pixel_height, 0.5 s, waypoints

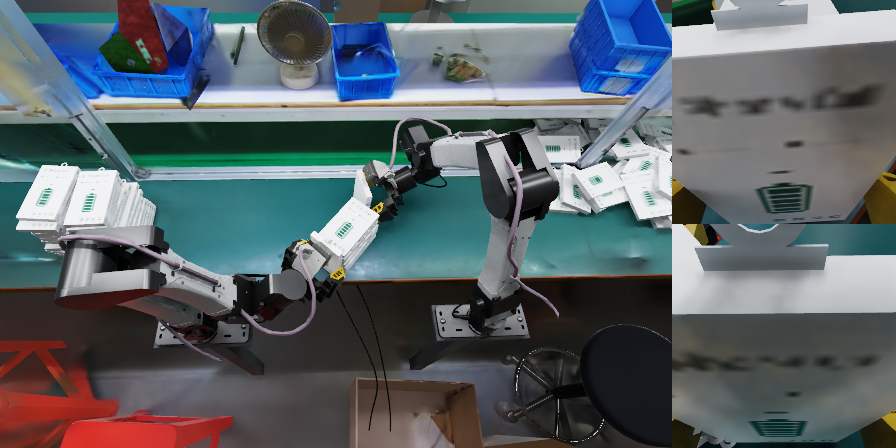R 84 781 486, -85 46 -25, -27 2 96, 77. L -12 777 326, 60 38 70, 74 5 -67, 78. Camera 843, 2 88 47, 100 -2 0

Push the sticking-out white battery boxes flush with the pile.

R357207076492493507483 L328250094503495491482
